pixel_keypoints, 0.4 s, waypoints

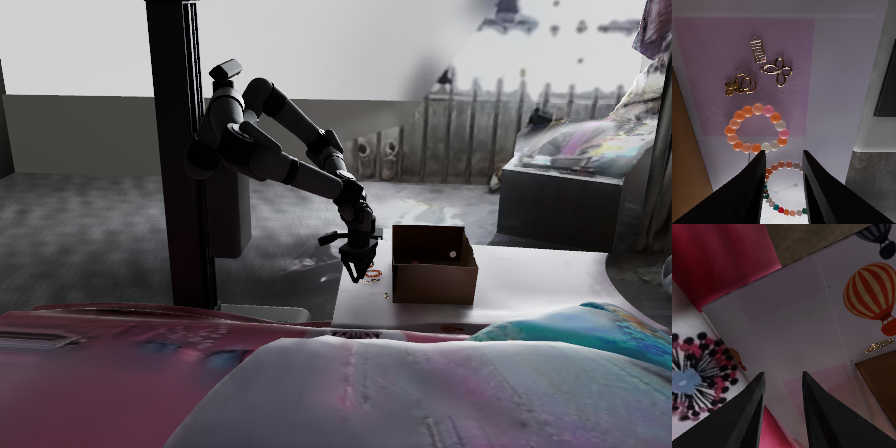R 57 136 1707, 0 94 34, 48 -30 83, 27. L 85 106 1959, -1 94 34, -100 -4 9, 26. Camera 819, 0 -94 -34

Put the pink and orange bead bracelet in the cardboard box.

R524515502520584504526576501 L530497500523555500535555500
